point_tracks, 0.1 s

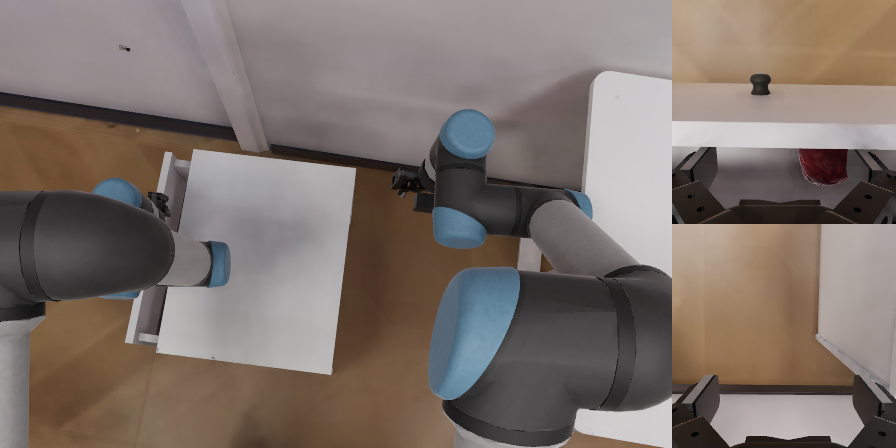R 171 -54 1198, -8 27 96, -99 -13 -4, 85. L -362 24 1318, 0 23 97, 12 -97 22, 85. Camera 989, 0 -23 -97
0: (441.7, 173.2, 1.083)
1: (454.1, 199.1, 1.200)
2: (399.4, 191.7, 1.196)
10: (144.6, 222.6, 1.201)
11: (166.3, 211.4, 1.330)
12: (156.9, 260.5, 1.307)

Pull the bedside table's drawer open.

0: (441.9, 173.4, 1.083)
1: (454.2, 199.2, 1.200)
2: (399.6, 191.8, 1.196)
10: (137.5, 223.6, 1.205)
11: (159.8, 212.7, 1.334)
12: (150.2, 261.6, 1.310)
